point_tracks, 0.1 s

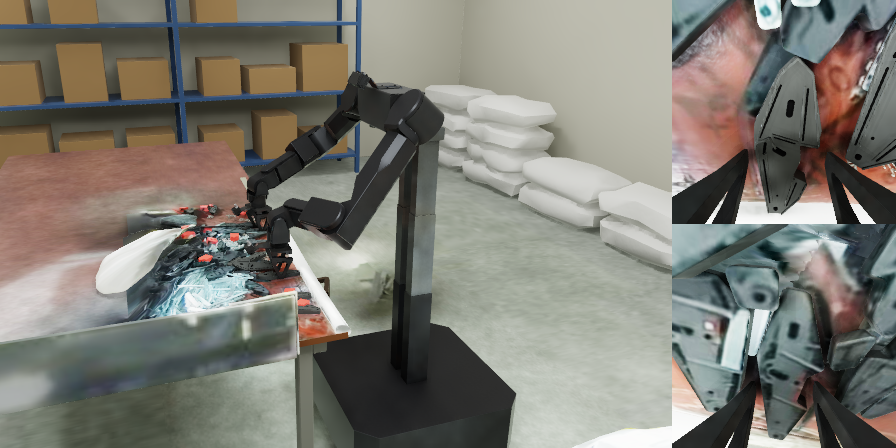R -289 17 2237, 1 94 34, -57 -28 77, 44. L -179 150 1863, -1 94 34, -29 -33 90, 61. Base. Camera 796, 0 -94 -34
0: (257.9, 198.1, 2.196)
1: (263.6, 230.8, 2.213)
2: (255.6, 226.0, 2.262)
10: (278.3, 236.0, 1.822)
11: (276.8, 266.4, 1.899)
12: (282.0, 276.8, 1.827)
base: (0.000, 0.000, 0.000)

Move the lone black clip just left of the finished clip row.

0: (257.5, 197.8, 2.196)
1: (263.1, 230.6, 2.212)
2: (255.1, 225.7, 2.261)
10: (278.3, 235.9, 1.822)
11: (276.7, 266.3, 1.900)
12: (282.0, 276.8, 1.826)
